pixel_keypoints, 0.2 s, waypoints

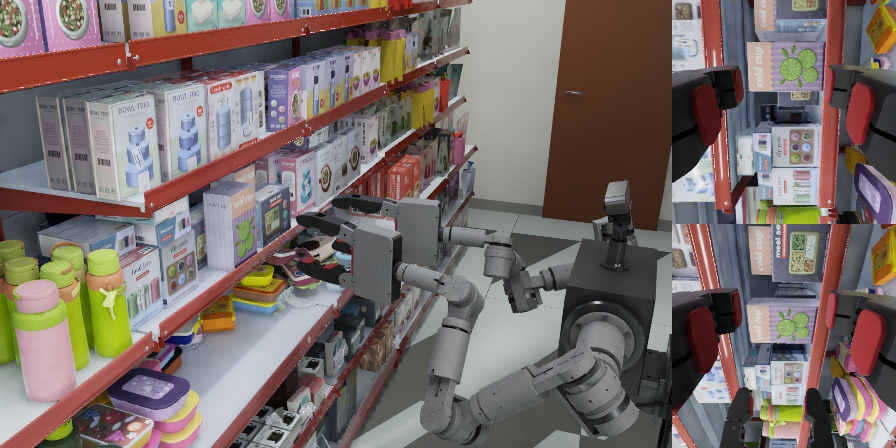R 7 -3 1928, -95 -10 29, 0 94 34, 106. L -79 46 1770, -78 -22 59, -3 95 31, 106. Base. Camera 774, 0 -94 -34

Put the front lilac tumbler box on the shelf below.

R543500498502462498502524498 L505538499 B500500500
